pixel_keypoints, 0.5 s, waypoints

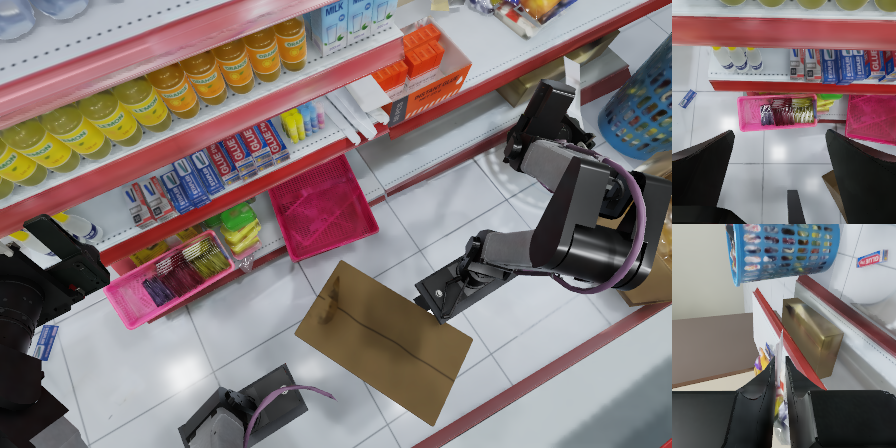R 499 -208 712, 91 -13 40, -26 56 78, 7. L -356 55 429, -43 -50 75, 86 -47 18, 87. Camera 1154, 0 -34 -94

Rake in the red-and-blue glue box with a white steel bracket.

R716339544752341555745352544 L197671500
